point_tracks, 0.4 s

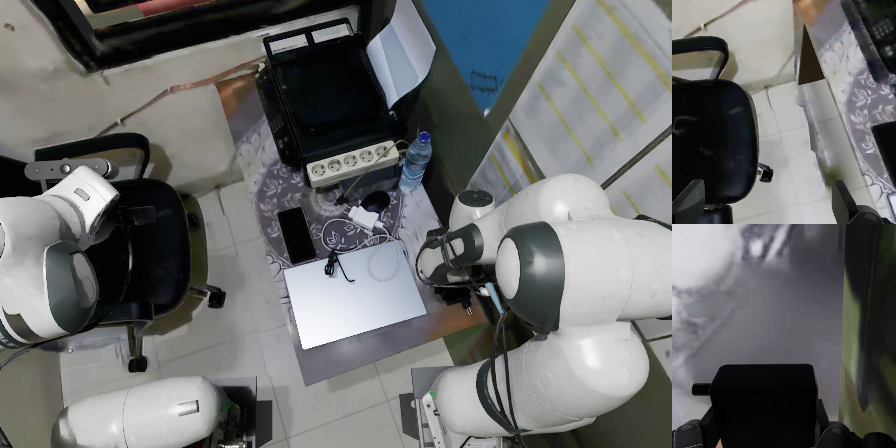R 312 181 1135, 9 67 74, 97 -22 8, 65. L -393 -19 801, -3 -11 99, 100 -5 3, 89. Camera 1135, 0 -38 -93
0: (461.0, 265.8, 1.046)
1: (439.8, 296.9, 1.131)
2: (470.6, 289.4, 1.138)
10: (89.1, 220.7, 0.682)
11: (153.6, 212.4, 0.803)
12: (93.9, 215.6, 0.800)

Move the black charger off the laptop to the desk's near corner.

0: (460.4, 266.1, 1.045)
1: (434.8, 298.3, 1.129)
2: (474.4, 288.5, 1.138)
10: (131.0, 204.4, 0.720)
11: (175.3, 207.1, 0.843)
12: (134.6, 210.6, 0.836)
